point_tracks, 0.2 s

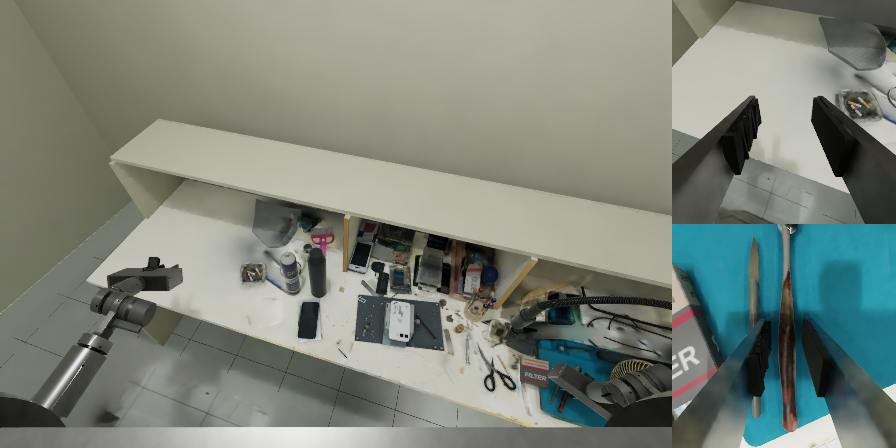R 713 512 979, 24 44 87, 72 52 -46, 23. L -538 142 1029, -2 -11 99, 100 0 2, 38. Base. Camera 1114, 0 -66 -75
0: (586.4, 391.8, 0.875)
1: (561.7, 385.9, 0.989)
2: (576.5, 396.5, 0.969)
10: (147.6, 278.8, 0.910)
11: (177.8, 268.1, 1.029)
12: (159.8, 268.2, 1.028)
base: (0.000, 0.000, 0.000)

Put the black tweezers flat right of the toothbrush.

0: (586.4, 391.8, 0.875)
1: (561.1, 385.5, 0.990)
2: (577.2, 397.0, 0.968)
10: (147.6, 278.8, 0.910)
11: (177.6, 268.2, 1.029)
12: (159.9, 268.2, 1.029)
